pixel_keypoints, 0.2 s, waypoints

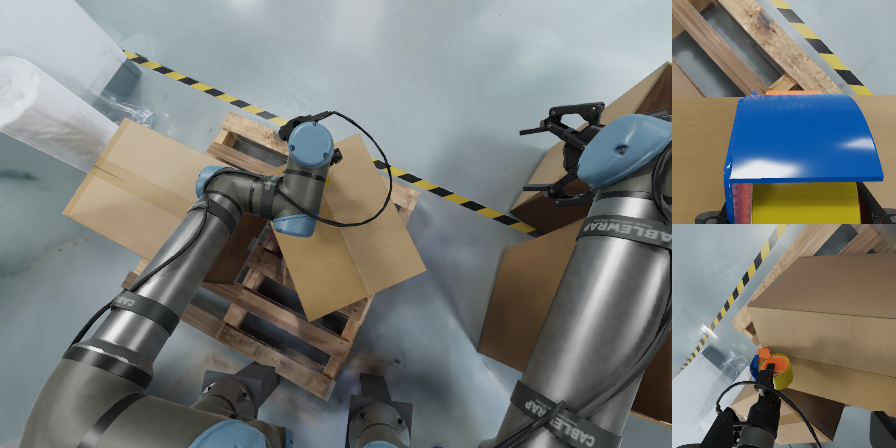R 314 -106 525, -57 -7 82, 20 96 22, 87. L -59 -143 824, -6 -6 100, 92 -40 3, 70. Camera 1322, -6 -22 -97

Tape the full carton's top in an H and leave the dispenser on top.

R778393499 L477411505486414504469425505
